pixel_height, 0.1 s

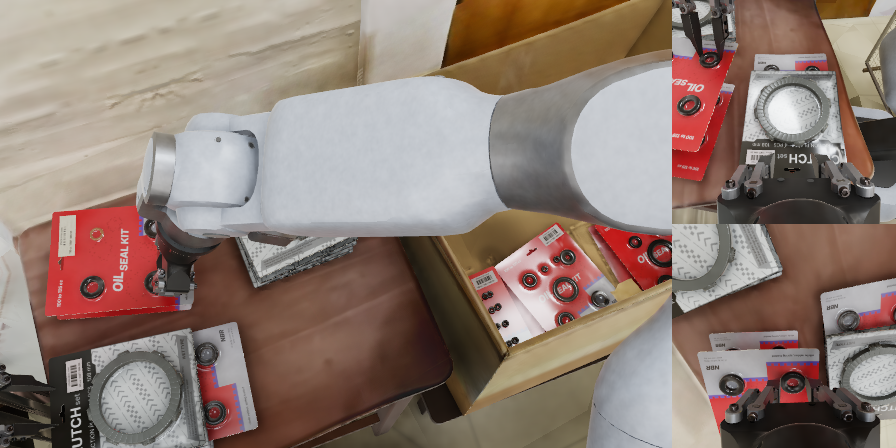R -206 776 247, -38 93 -3, 6 0 -100, 28. L -323 788 101, 56 82 11, 25 -4 -97, 41. Camera 875, 0 93 38, 100 0 0

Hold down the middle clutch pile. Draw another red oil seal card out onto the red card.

R156278063500500499472 L049407087500501500501
